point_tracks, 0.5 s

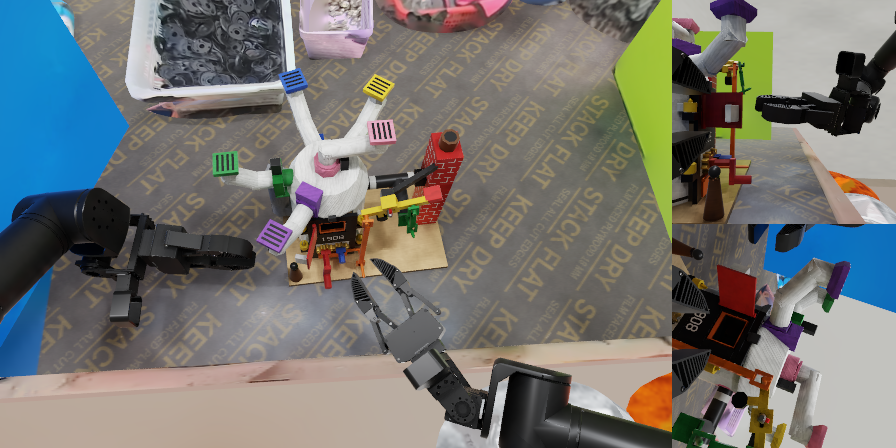R 49 74 778, -56 -75 35, 77 -63 -9, 30. L -141 48 799, 100 6 -2, 0 42 91, 31. Camera 873, 0 -42 -91
0: (415.9, 336.9, 0.736)
1: (355.0, 282.3, 0.780)
2: (380.3, 262.3, 0.776)
10: (171.4, 250.2, 0.802)
11: (249.2, 260.3, 0.822)
12: (244.1, 248.4, 0.776)

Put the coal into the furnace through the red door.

0: (372.7, 346.4, 0.724)
1: (324.8, 288.3, 0.792)
2: (354.0, 273.8, 0.796)
10: (171.6, 250.4, 0.802)
11: (249.4, 260.6, 0.823)
12: (244.2, 248.6, 0.775)
